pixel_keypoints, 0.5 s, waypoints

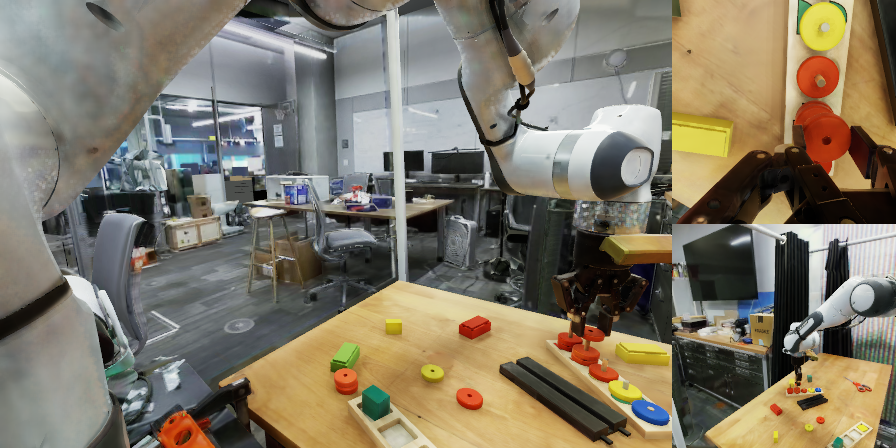R 420 172 552, 3 98 21, -100 2 1, 35. Camera 366, -3 -98 -20

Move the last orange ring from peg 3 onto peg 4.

R760551510757655508744655508
